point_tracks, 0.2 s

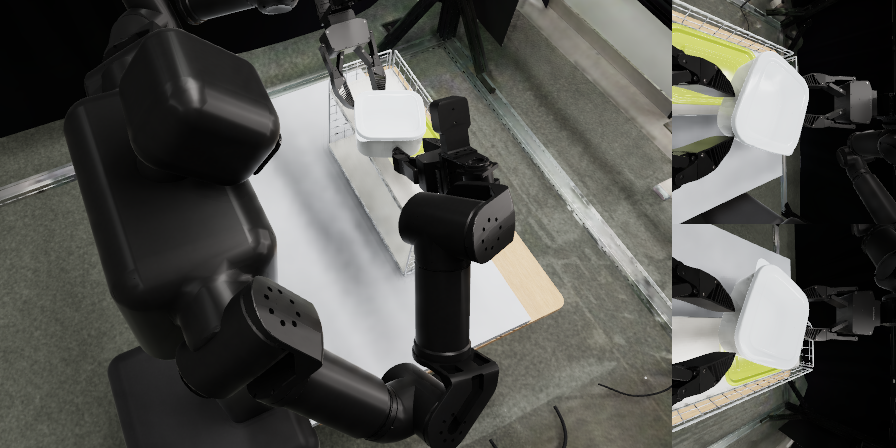R 135 -130 1001, -30 -36 88, 93 -30 19, 47. L 54 -230 1058, 32 94 12, -92 33 -20, 46. Camera 1116, 0 -51 -86
0: (444.3, 169.3, 0.895)
1: (395.1, 155.9, 0.995)
2: (429.8, 145.3, 1.008)
10: (344.8, 37.8, 1.044)
11: (348.7, 106.0, 1.052)
12: (381.2, 95.6, 1.065)

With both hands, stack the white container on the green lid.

0: (449.3, 157.2, 0.906)
1: (400.5, 145.1, 1.006)
2: (433.5, 134.6, 1.018)
10: (352.0, 32.4, 1.053)
11: (355.6, 99.9, 1.059)
12: (387.3, 90.2, 1.072)
